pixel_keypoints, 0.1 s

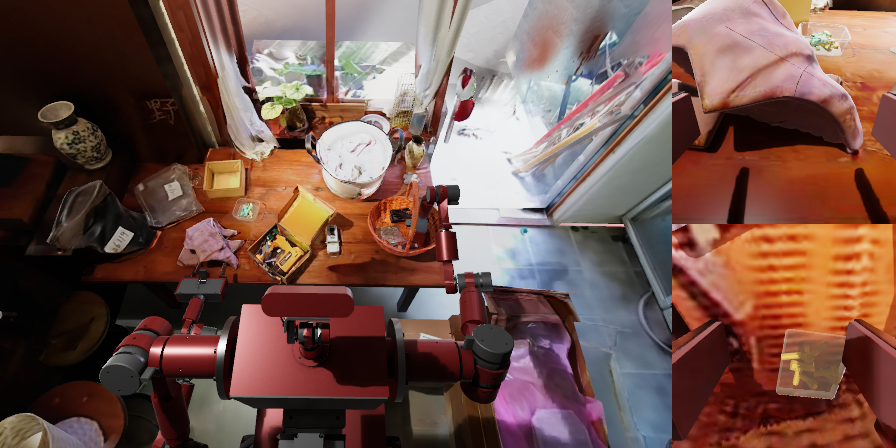R 331 38 1522, 1 49 87, 19 -85 48, 61. L -465 162 1370, 2 -61 79, 100 0 -2, 92. Camera 1350, 1 -51 -86

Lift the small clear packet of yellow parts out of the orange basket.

R585492500578524502580503498 L366601500391565500362565500
